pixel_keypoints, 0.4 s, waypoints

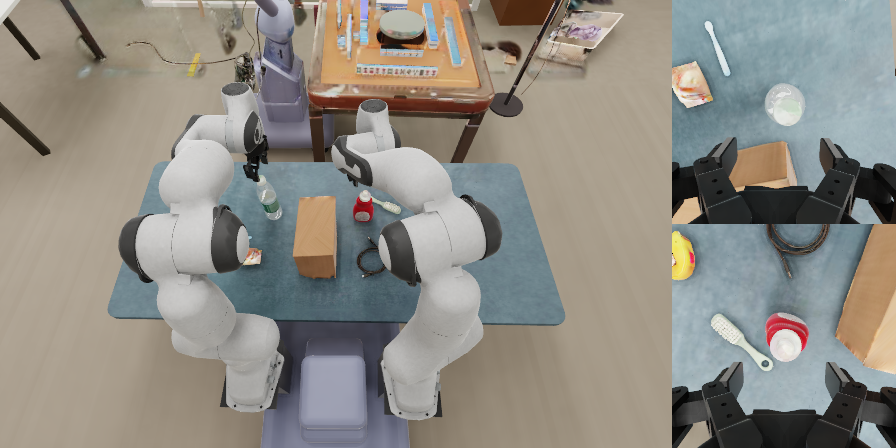R 106 -148 1221, 2 50 86, -97 23 -11, 70. L -252 -181 1189, 1 50 86, 26 -84 48, 70. Camera 1224, -1 -50 -87

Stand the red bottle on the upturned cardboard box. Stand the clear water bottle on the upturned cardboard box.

R532424555540452550519458551 L416397550429415547419447545
